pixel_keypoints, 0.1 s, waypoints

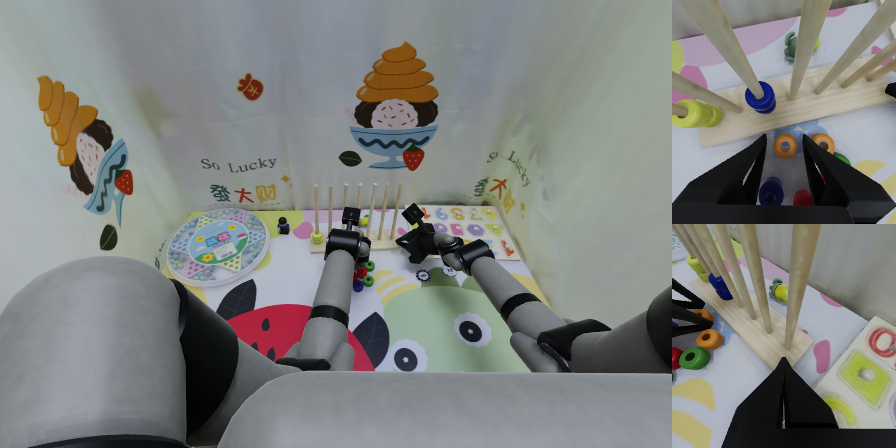R 180 51 851, -57 2 82, 70 -52 49, 0. L 34 80 827, 10 16 98, 98 14 -12, 45. Base. Camera 674, 0 -69 -72

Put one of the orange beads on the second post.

R599530500562531500566526500 L509541500525548499500542501 B500500500
